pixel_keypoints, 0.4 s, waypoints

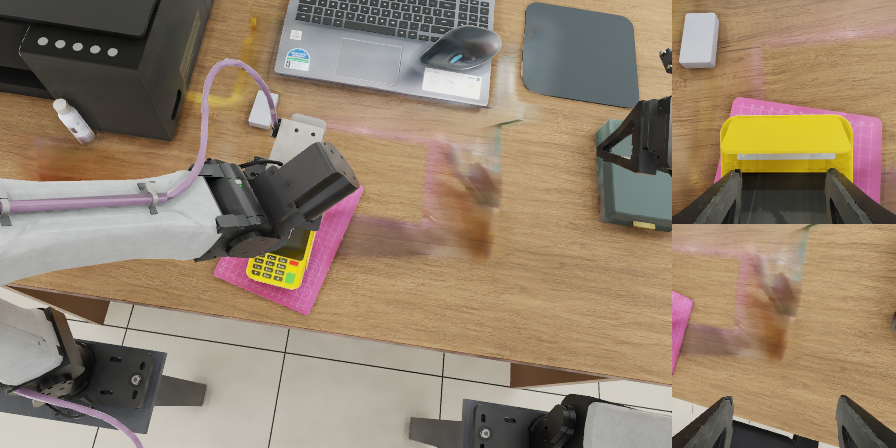R 314 -75 535, -28 2 96, 96 9 28, 53. L -56 -60 683, 9 -33 94, 97 24 -1, 42. Camera 714, 6 -34 -94

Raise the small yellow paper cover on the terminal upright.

R887362500762388499820402501 L447454502483429502442413502
